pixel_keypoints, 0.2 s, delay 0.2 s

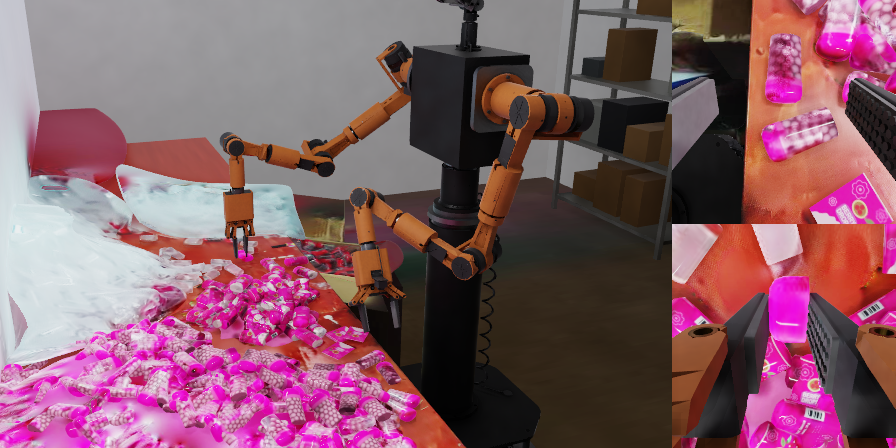R -288 85 2154, 0 94 35, 94 -12 32, 20. L 110 250 1685, 16 97 -19, -93 8 -35, 72. Camera 910, 0 -94 -34

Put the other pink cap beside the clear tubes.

R407486514404542514413541512 L539584499527663498565654500
